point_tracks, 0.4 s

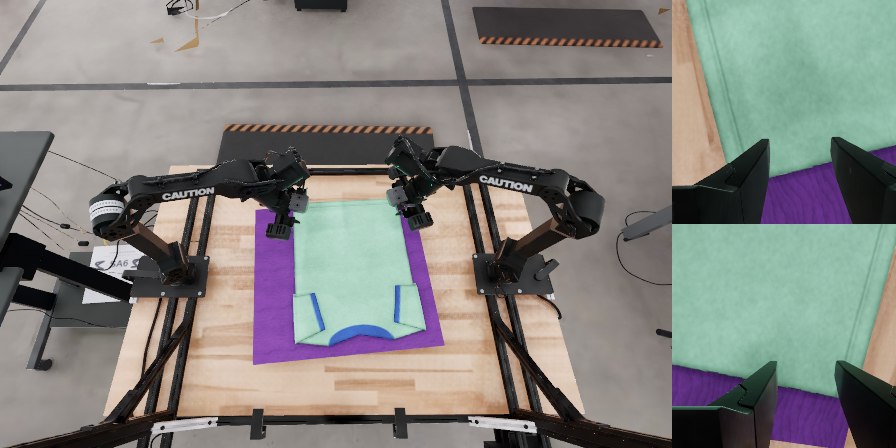R 171 -47 874, -31 34 88, -32 -92 24, 31. L -106 -25 871, 39 31 87, -20 95 -25, 31. Camera 928, -1 -42 -91
0: (421.0, 188.1, 0.767)
1: (400.5, 215.6, 0.867)
2: (393.8, 199.2, 0.880)
10: (273.8, 198.6, 0.767)
11: (295.7, 223.9, 0.864)
12: (300.0, 206.6, 0.877)

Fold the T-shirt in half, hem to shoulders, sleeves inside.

0: (420.4, 181.2, 0.778)
1: (399.5, 209.0, 0.878)
2: (394.4, 192.2, 0.892)
10: (272.2, 191.7, 0.777)
11: (295.3, 216.7, 0.875)
12: (297.7, 199.5, 0.889)
